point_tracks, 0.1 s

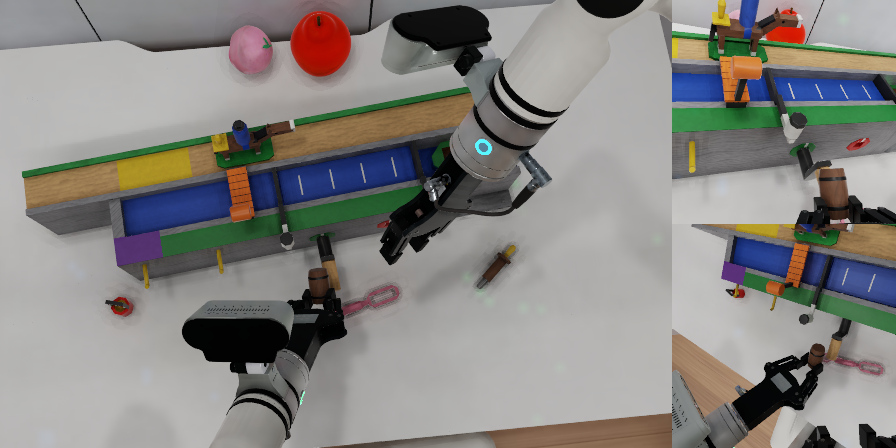R 68 19 681, -35 56 75, 75 -31 58, 31. L -20 90 826, 23 -42 88, 96 -6 -28, 22. Camera 932, 0 -25 -97
0: (466.5, 167.2, 0.590)
1: (387.5, 252.6, 0.666)
2: (424.0, 235.6, 0.695)
10: (289.6, 359.7, 0.721)
11: (335.8, 299.3, 0.820)
12: (302.0, 300.4, 0.832)

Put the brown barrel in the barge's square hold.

0: (466.6, 167.2, 0.590)
1: (387.5, 252.6, 0.666)
2: (424.3, 235.6, 0.695)
10: (287.3, 373.2, 0.714)
11: (332.4, 303.3, 0.808)
12: (316.3, 302.4, 0.815)
